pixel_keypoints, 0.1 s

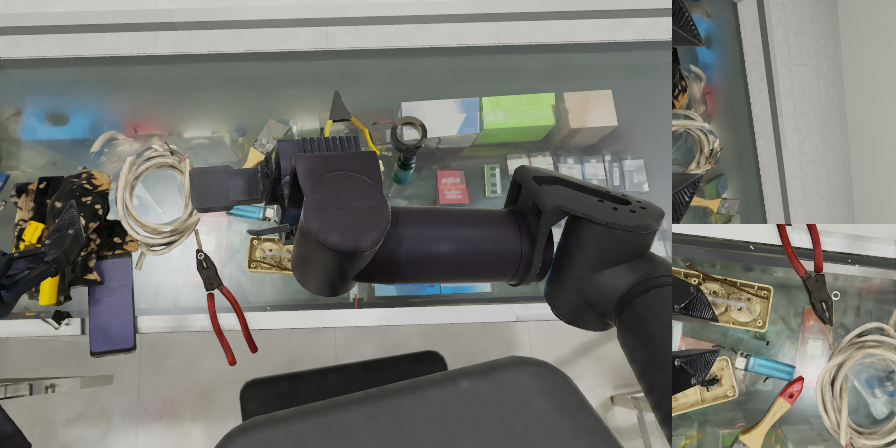R -71 -2 815, -19 23 95, -11 -97 21, 24. L -349 -35 656, 9 -67 73, 99 14 0, 103. Camera 867, 0 -22 -97

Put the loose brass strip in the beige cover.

R468502494450551493451502494
